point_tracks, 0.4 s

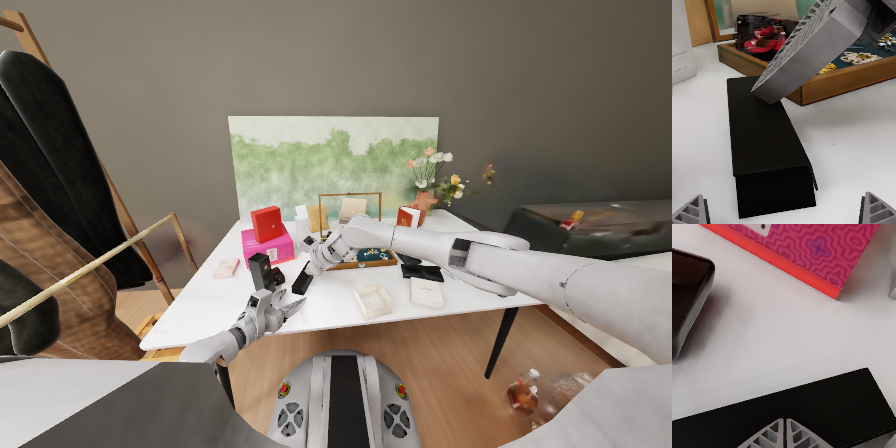R -117 194 791, -41 42 81, 58 -57 59, 0. L -159 272 707, 40 -8 91, 90 21 -37, 82. Base. Camera 579, 0 -90 -44
0: (317.5, 262.8, 0.694)
1: (306.6, 271.8, 0.785)
2: (309.7, 268.5, 0.797)
10: (271.1, 312.8, 0.597)
11: (305.3, 301.2, 0.688)
12: (283.0, 291.6, 0.726)
base: (0.000, 0.000, 0.000)

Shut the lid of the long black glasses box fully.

0: (317.6, 262.8, 0.694)
1: (306.7, 271.8, 0.786)
2: (309.8, 268.4, 0.797)
10: (271.1, 312.0, 0.596)
11: (305.6, 300.4, 0.686)
12: (282.9, 290.6, 0.725)
